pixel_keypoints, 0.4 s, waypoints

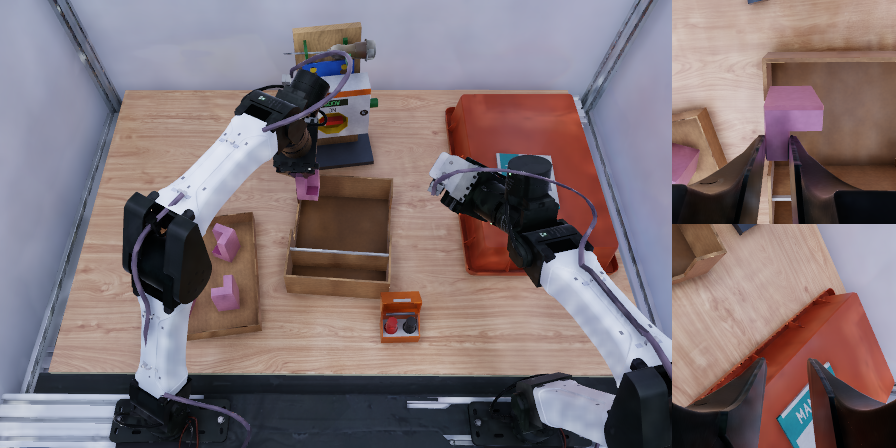R 226 -75 911, -44 -47 77, 47 -85 -25, 31. L -68 -103 982, 6 3 100, 100 6 -6, 17. Camera 947, -1 -51 -86

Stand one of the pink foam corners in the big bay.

R675481499619455499636413498 L464402502477415502466415501
